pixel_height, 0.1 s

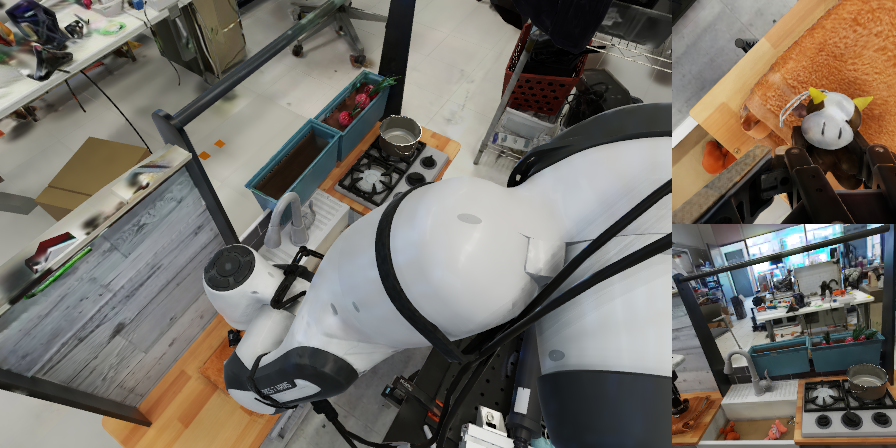R -130 773 212, 2 100 -1, -97 2 -25, 34. Camera 841, 0 84 54, 100 0 0

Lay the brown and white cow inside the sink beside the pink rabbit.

R284328078499500500466
